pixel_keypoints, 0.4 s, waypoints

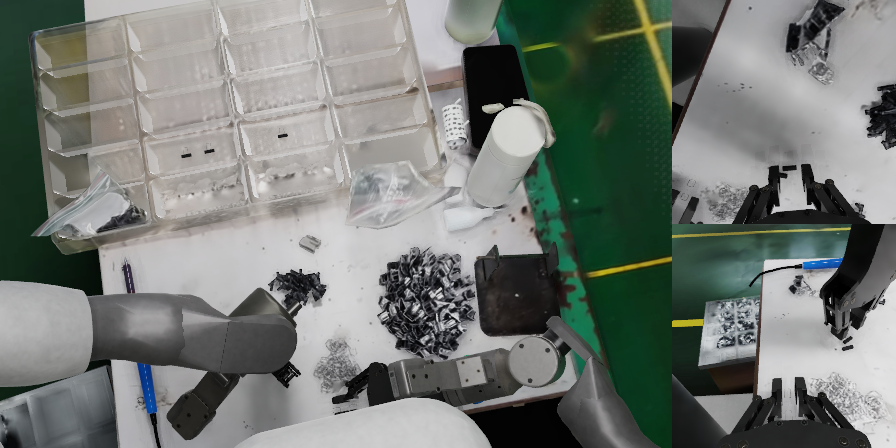R 7 235 1070, -91 27 31, -19 -94 27, 12. L -84 179 1087, 0 28 96, -70 -68 20, 21. Camera 1117, 0 -28 -96

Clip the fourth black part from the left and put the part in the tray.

R593747512508797511503754512 L430688513427690512448723512
